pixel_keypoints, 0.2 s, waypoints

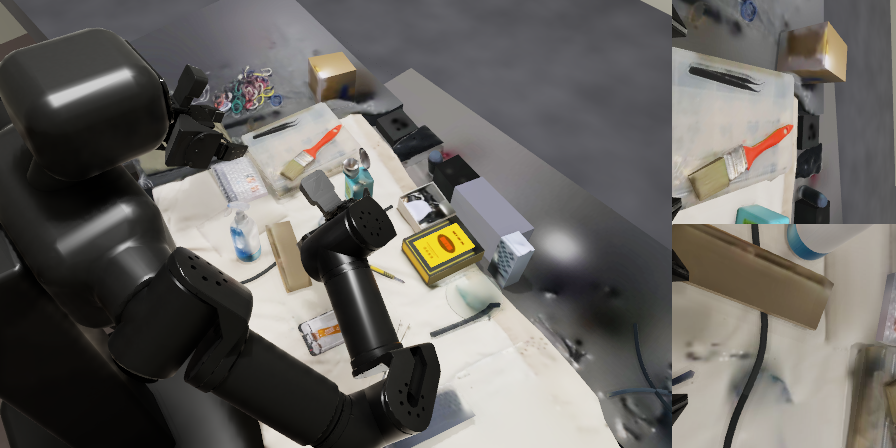R -13 53 1155, -24 23 94, 78 -53 33, 75. L -209 -193 1231, 71 -3 70, 52 70 -49, 105. Camera 1028, 0 -58 -82

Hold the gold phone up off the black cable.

R479542499444562503489532499
